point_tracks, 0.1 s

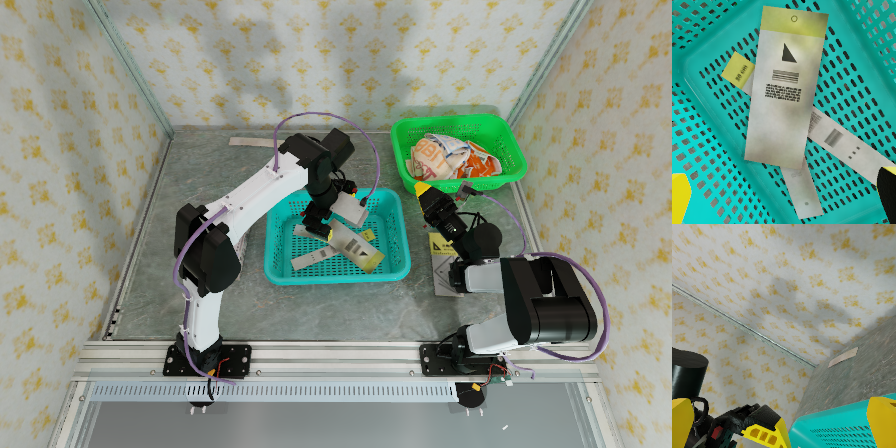R 199 -78 781, -59 -78 20, 26 5 96, 92. L 4 -14 810, 30 50 81, -48 81 -33, 93. Camera 855, 0 -50 -87
0: (454.4, 230.6, 0.757)
1: (420.0, 186.9, 0.728)
2: (420.9, 194.0, 0.835)
10: (321.3, 189.2, 0.713)
11: (326.4, 237.2, 0.792)
12: (348.4, 199.9, 0.829)

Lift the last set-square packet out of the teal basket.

10: (327.2, 192.7, 0.712)
11: (327.4, 241.2, 0.789)
12: (353.4, 206.4, 0.827)
